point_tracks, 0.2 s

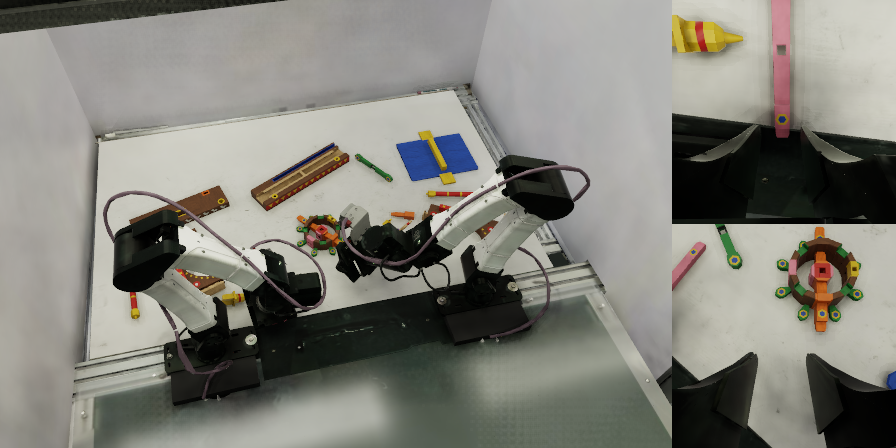R 26 80 1314, -68 -10 73, 62 -61 49, 49. L -144 212 1274, -18 20 96, 94 -27 23, 40. Camera 1148, 0 -62 -78
0: (385.3, 266.2, 1.226)
1: (338.1, 267.8, 1.297)
2: (356.2, 248.8, 1.331)
10: (276.4, 315.5, 1.158)
11: (285.1, 313.4, 1.281)
12: (259.7, 321.6, 1.267)

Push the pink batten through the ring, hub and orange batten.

0: (385.2, 266.4, 1.226)
1: (337.9, 268.1, 1.297)
2: (356.3, 248.7, 1.331)
10: (276.9, 315.5, 1.159)
11: (284.8, 313.7, 1.281)
12: (261.4, 321.3, 1.269)
